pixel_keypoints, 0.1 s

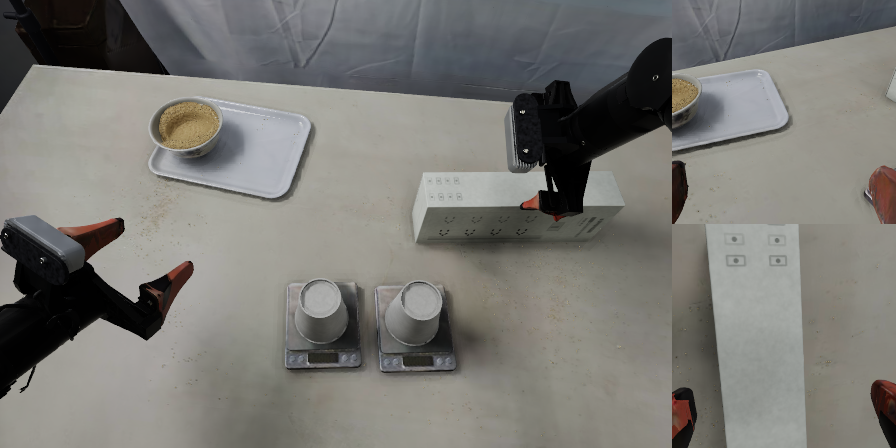R 255 -76 599, -19 22 96, 1 -97 23, 99. L -216 30 513, 48 -49 73, 85 47 -24, 94. Camera 642, 0 -50 -86

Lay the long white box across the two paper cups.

R763356509700483502689354508 L214639501353576500275503502
